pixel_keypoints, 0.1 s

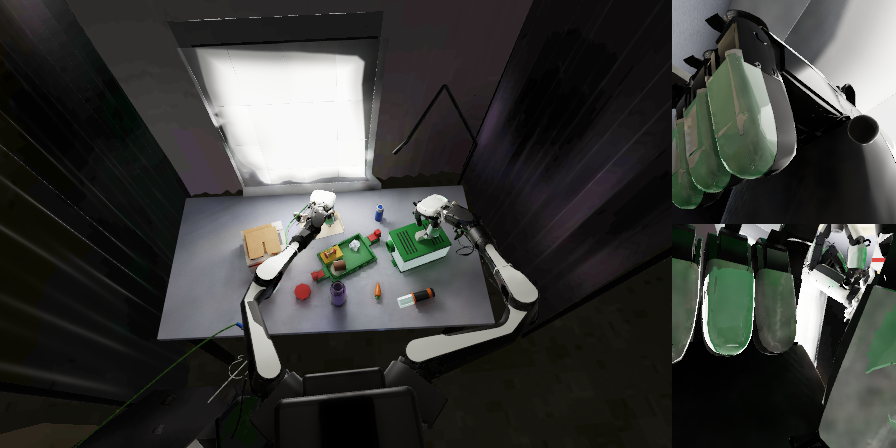R 311 19 1275, -61 62 49, 34 76 -55, 34, tips 47 101 70, 48 42 73, 23 73 8, 36 71 -7, 49 71 -22. L -21 -34 1455, 54 36 76, 4 -92 40, 24, tips 28 -98 75, 28 -46 78, 18 -73 13, 35 -70 1, 50 -70 -13. Camera 1280, -2 -51 -86

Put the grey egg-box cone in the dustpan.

R612476500582497502591519498t500499500i500501500 L478471504495485501495491508t500500500
